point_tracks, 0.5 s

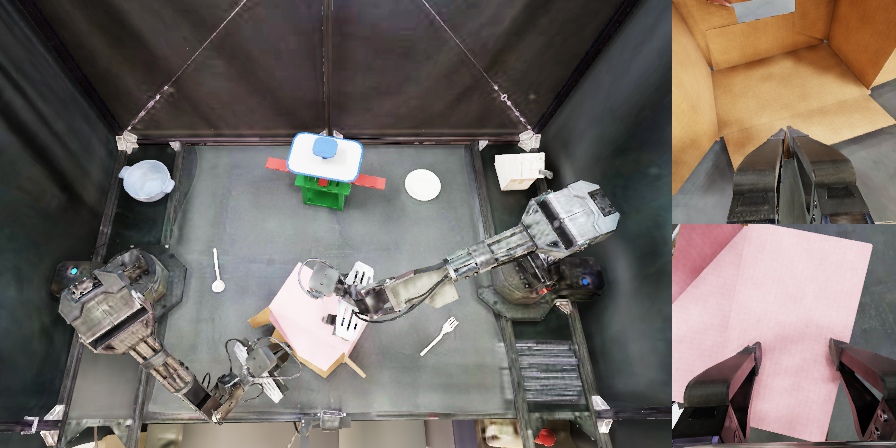R -13 171 890, -54 23 81, 28 -86 43, 58. L -106 283 973, 64 -38 67, 69 67 -29, 0. Camera 1033, 1 -42 -91
0: (363.4, 300.3, 0.792)
1: (324.3, 322.6, 0.873)
2: (335.0, 287.8, 0.906)
10: (249.9, 377.9, 0.893)
11: (293.2, 349.1, 0.970)
12: (287.5, 342.6, 0.976)

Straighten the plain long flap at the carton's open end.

0: (364.2, 302.7, 0.804)
1: (327.2, 324.6, 0.887)
2: (337.5, 289.7, 0.919)
10: (248.6, 384.7, 0.903)
11: (291.3, 356.7, 0.983)
12: (285.7, 350.2, 0.988)
